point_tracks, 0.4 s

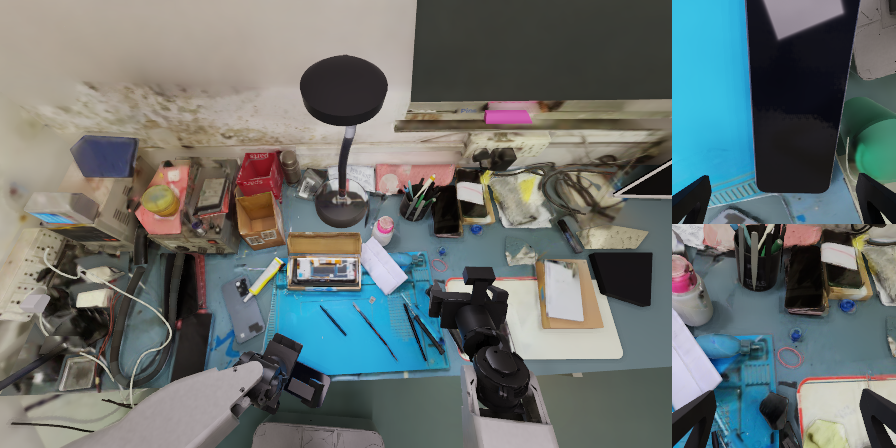R 259 130 565, 14 -43 89, 99 -1 -16, 89. L -126 332 610, 1 42 91, -39 84 -39, 89. Base. Head 0 63. Camera 760, 0 -43 -90
0: (477.2, 330.1, 0.458)
1: (431.5, 284.6, 0.574)
2: (486.3, 286.2, 0.556)
10: (268.7, 373.9, 0.502)
11: (269.5, 395.3, 0.589)
12: (291.8, 345.2, 0.632)
base: (0.000, 0.000, 0.000)
head: (0.000, 1.093)

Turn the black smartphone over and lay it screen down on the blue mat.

10: (269.6, 376.1, 0.506)
11: (269.9, 397.9, 0.592)
12: (292.1, 347.8, 0.636)
head: (0.000, 1.096)
